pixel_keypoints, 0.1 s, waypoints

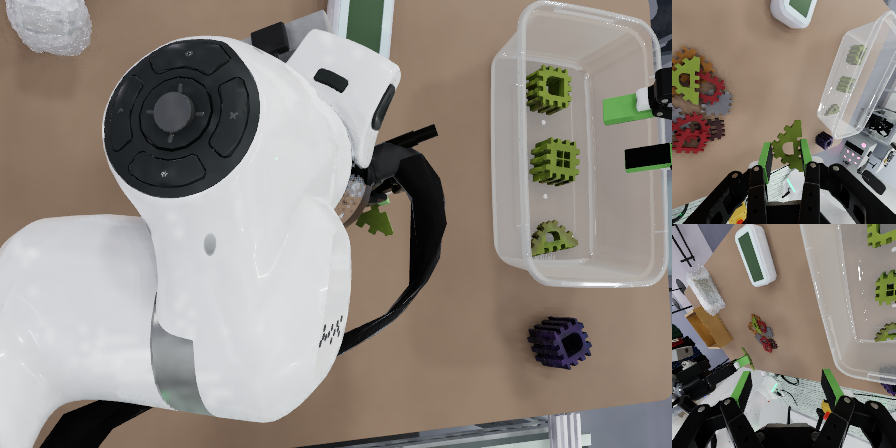R 262 -80 626, -84 11 54, 53 40 75, 88. L 18 -21 604, 24 7 97, 92 -34 -21, 40. Camera 721, 36 -8 -93

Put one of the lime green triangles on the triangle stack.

R882404519758374461754475468 L508444512577463496556468491
